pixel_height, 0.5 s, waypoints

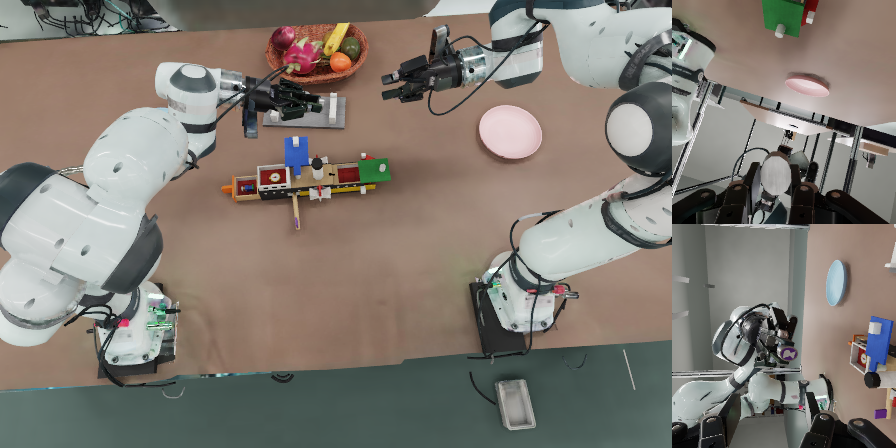R 115 776 624, -97 13 -20, 12 99 6, 54. L -53 805 606, 96 29 5, -14 30 94, 25. Camera 1121, 0 94 34, 100 1 0

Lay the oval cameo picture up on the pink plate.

R358087341458513508501 L309092344499495466475
